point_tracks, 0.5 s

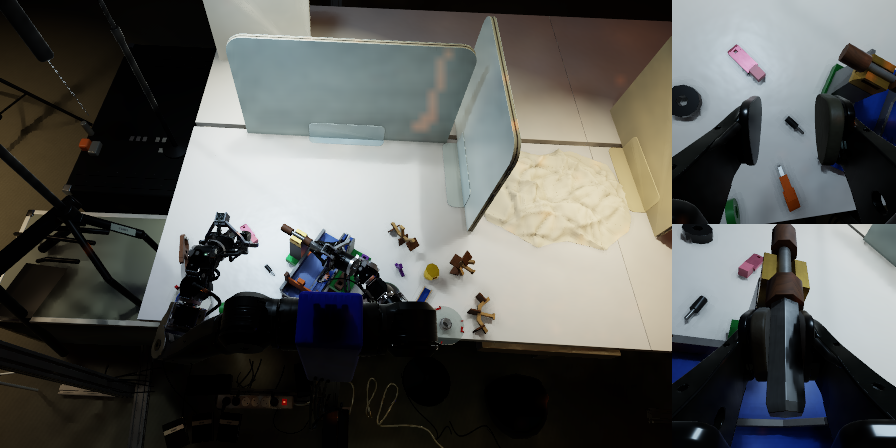R -62 69 1259, -78 -38 49, 52 -84 18, 18. L -274 35 1164, 21 -24 95, 98 4 -20, 38. Camera 1278, 1 -48 -88
0: (346.9, 263.1, 1.199)
1: (312.6, 251.6, 1.255)
2: (319.2, 241.2, 1.262)
10: (219.7, 248.5, 1.050)
11: (249.3, 236.6, 1.158)
12: (230.4, 235.7, 1.170)

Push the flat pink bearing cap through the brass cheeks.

0: (346.3, 264.3, 1.212)
1: (313.7, 250.6, 1.269)
2: (317.7, 244.3, 1.273)
10: (219.7, 248.5, 1.050)
11: (249.2, 236.6, 1.158)
12: (230.3, 235.7, 1.170)
